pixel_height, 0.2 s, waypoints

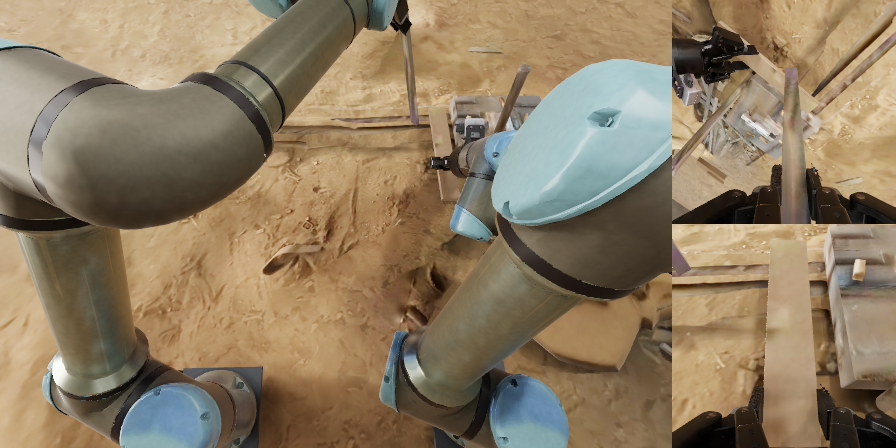R 294 732 485, 0 87 50, 100 0 1, 45. L 135 460 643, 67 74 7, -50 38 78, 22. Camera 809, 1 92 40, 100 -1 0

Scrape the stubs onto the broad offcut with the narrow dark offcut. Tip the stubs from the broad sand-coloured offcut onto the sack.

R455164066500501500459 L437025348529523497479
